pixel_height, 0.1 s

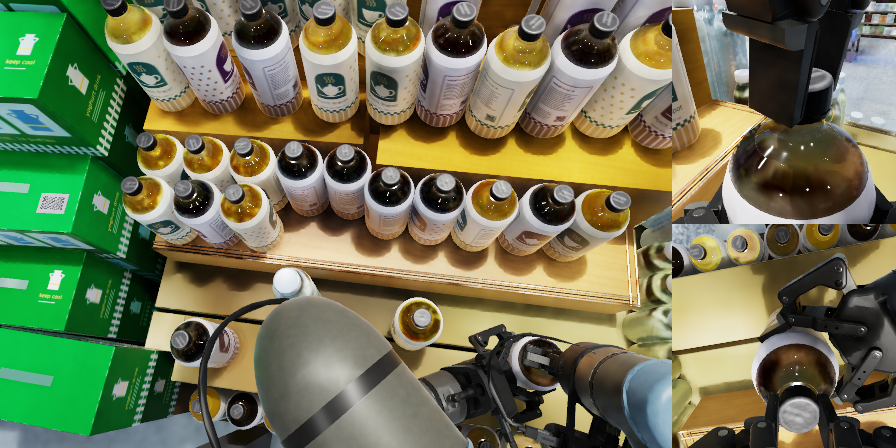R 267 701 16, 4 99 14, -96 0 29, 30. L 276 784 18, 90 34 28, 29 0 -96, 81. Camera 966, -7 95 32, 100 7 0

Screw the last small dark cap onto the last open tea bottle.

R554362265500500500519 L539361182500500500460
